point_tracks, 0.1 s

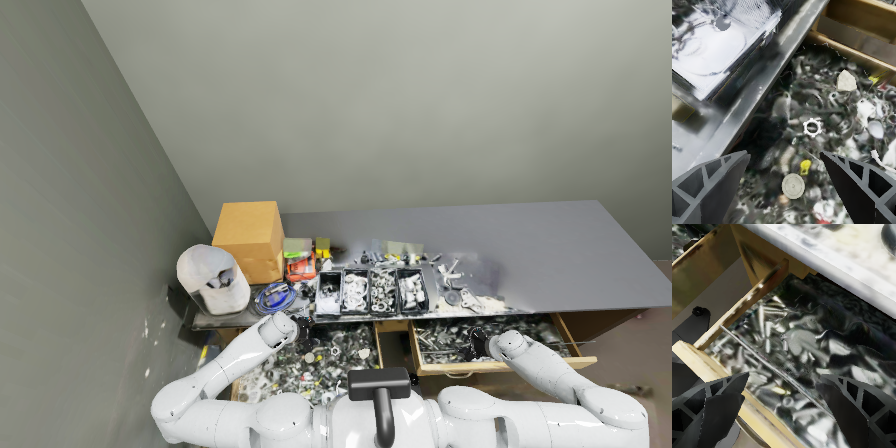R 497 476 1139, -31 29 91, 76 -50 41, 62. L -90 438 1150, 44 36 82, 53 64 -56, 59. Camera 1334, -2 -65 -76
0: (485.8, 347.9, 1.030)
1: (456.1, 351.9, 1.122)
2: (468.1, 337.8, 1.156)
10: (296.8, 332.4, 1.051)
11: (318.3, 342.7, 1.128)
12: (308.6, 325.8, 1.172)

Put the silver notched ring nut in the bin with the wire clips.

0: (486.7, 347.4, 1.025)
1: (456.7, 351.4, 1.117)
2: (469.0, 337.2, 1.151)
10: (308.1, 343.0, 1.078)
11: (327.6, 352.0, 1.157)
12: (316.8, 336.0, 1.200)
